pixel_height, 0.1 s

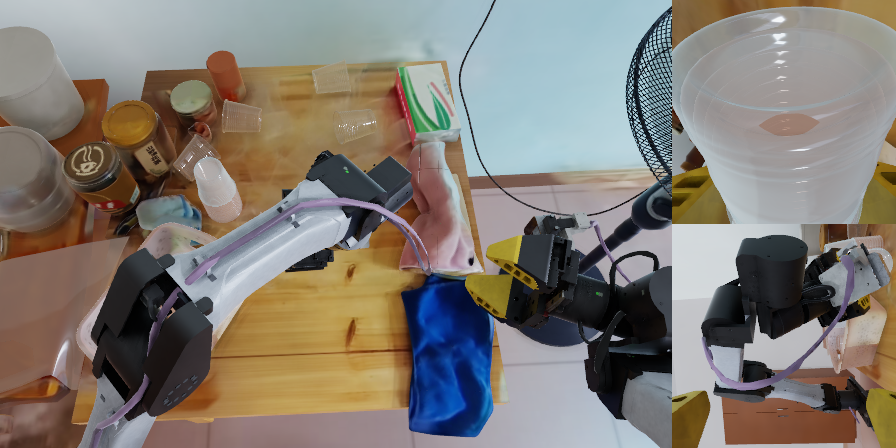R 177 572 209, -95 -2 32, -3 100 -4, 87. L -70 693 316, -46 82 34, 5 40 -91, 61. Camera 795, 0 90 43, 100 0 0

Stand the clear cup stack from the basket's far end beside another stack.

R485270224500500500501 L290218102528482490496
